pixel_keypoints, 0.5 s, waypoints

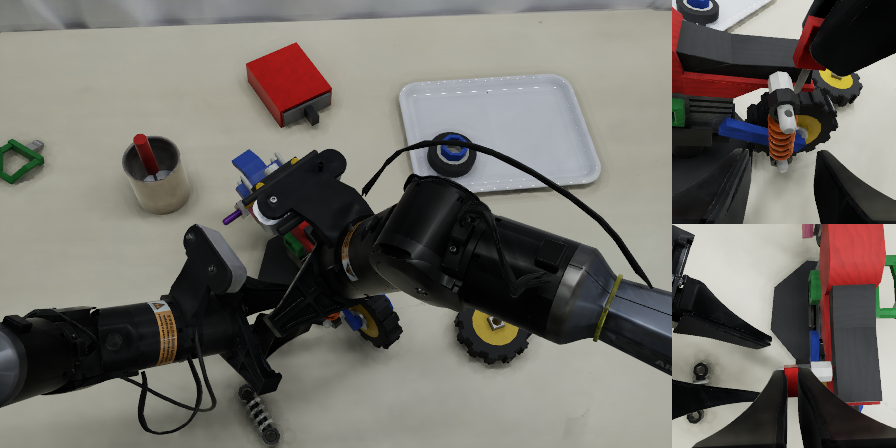R -12 45 597, -32 17 93, 74 -58 35, 6. L -48 87 648, 77 -6 63, 53 61 -59, 37. Camera 737, 4 -47 -88

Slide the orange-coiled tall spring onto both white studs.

R533555514481588514495569510 L345656499468660498439597502
